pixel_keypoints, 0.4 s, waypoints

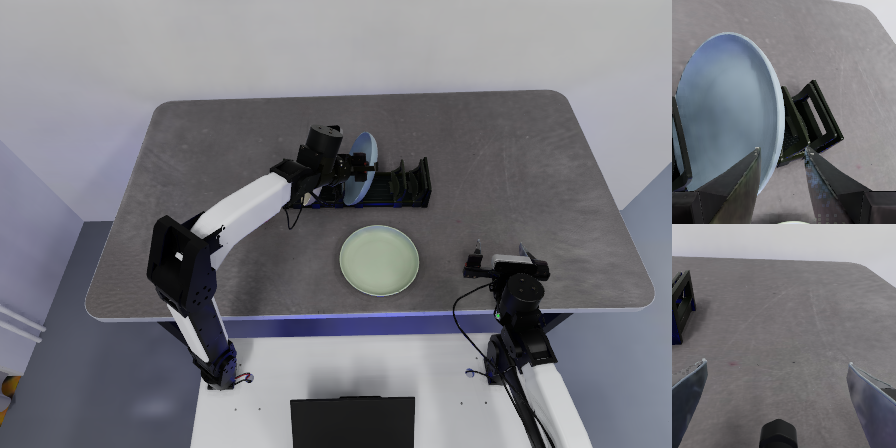R 364 51 887, 14 -70 70, 99 9 -11, 85. L 54 -133 905, 54 -21 81, 84 6 -54, 27. Camera 904, -3 -54 -84

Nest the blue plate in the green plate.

L508413568546406556527406560
